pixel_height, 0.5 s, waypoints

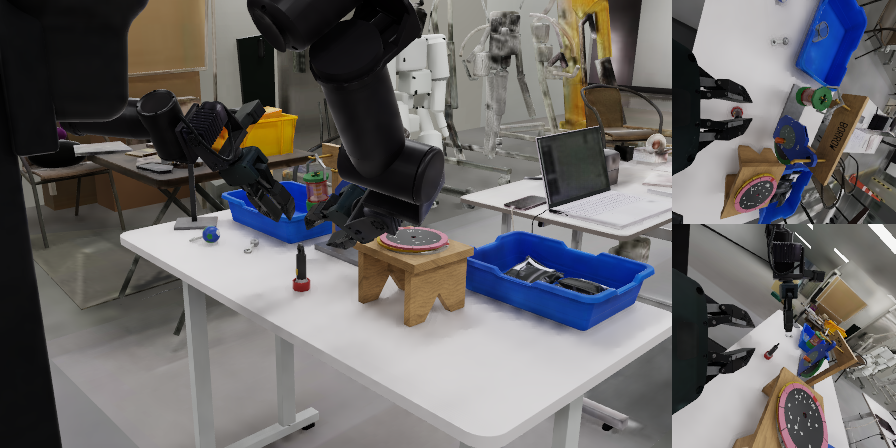R -25 357 1116, -42 45 79, 76 65 4, 41. L -111 386 1325, 51 79 33, 79 -28 -55, 30. Camera 540, 0 30 96, 100 1 0

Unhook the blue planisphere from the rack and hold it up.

R323231183500500500499 L284184205453455510499
